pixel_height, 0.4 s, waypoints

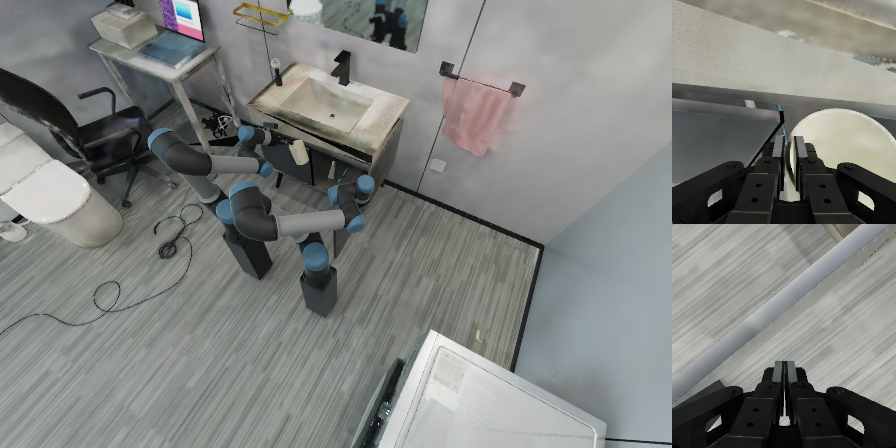R 99 1287 896, -9 97 23, 92 0 38, 1. L -255 1224 1294, 64 63 44, 75 -37 -55, 7. Camera 1674, 0 85 53, 100 0 0

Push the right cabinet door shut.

R349214328500495500499 L291138480465473450494
